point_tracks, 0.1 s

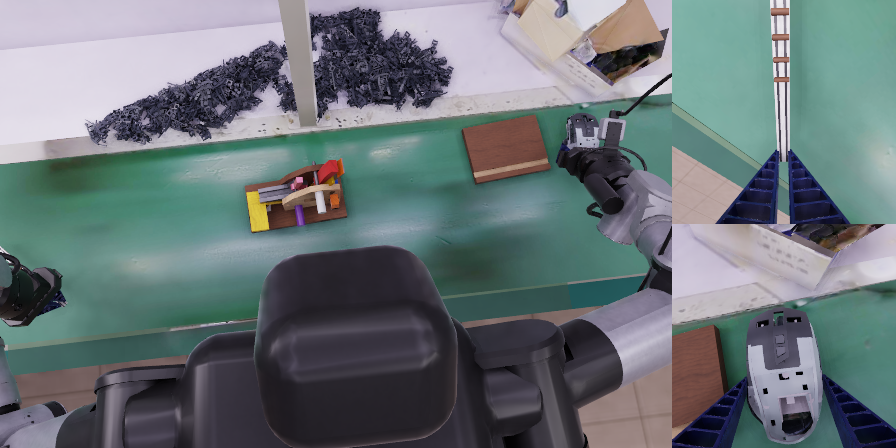R 538 -169 1176, 7 -55 83, 100 9 -2, 75. L -565 158 1092, 0 20 98, 61 -78 16, 11. Camera 1159, 0 -20 -98
0: (599.8, 172.6, 1.076)
1: (559.3, 145.2, 1.177)
2: (602.7, 149.0, 1.176)
10: (25.3, 297.6, 0.974)
11: (64.2, 295.4, 1.094)
12: (53.8, 307.6, 1.089)

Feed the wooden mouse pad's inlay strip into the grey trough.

0: (583.0, 171.6, 1.078)
1: (557.6, 144.0, 1.178)
2: (581.9, 148.8, 1.176)
10: (26.1, 294.7, 0.968)
11: (63.6, 294.7, 1.088)
12: (56.3, 302.2, 1.085)
